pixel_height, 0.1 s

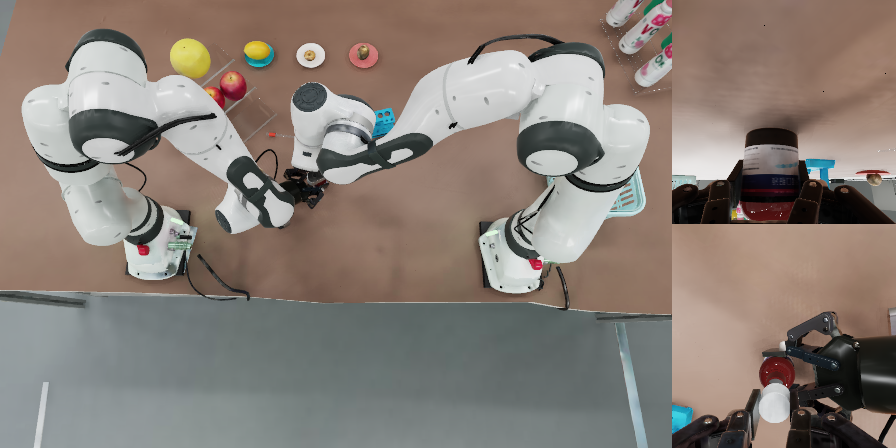R -55 1043 448, 0 100 0, -86 0 -51, 28. L -52 1141 450, 66 53 54, -63 0 78, 47. Camera 1177, 0 96 26, 100 0 0

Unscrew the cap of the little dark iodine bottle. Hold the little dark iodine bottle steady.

R318167136500500500473 L320180036500500500468
